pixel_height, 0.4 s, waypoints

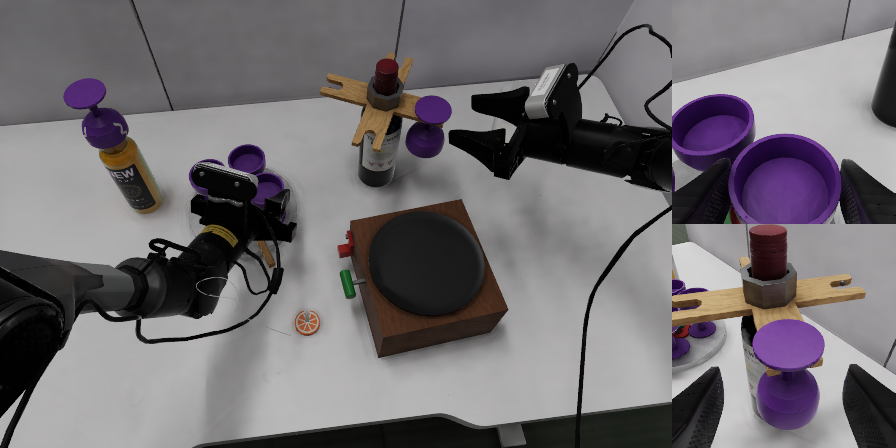R 175 501 455, -82 28 50, 52 0 86, 62. L -104 605 414, 29 43 86, 95 0 -32, 55. Camera 694, 0 86 51, 100 0 0

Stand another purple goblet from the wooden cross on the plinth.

R470121193500500500501 L262192087501500501490
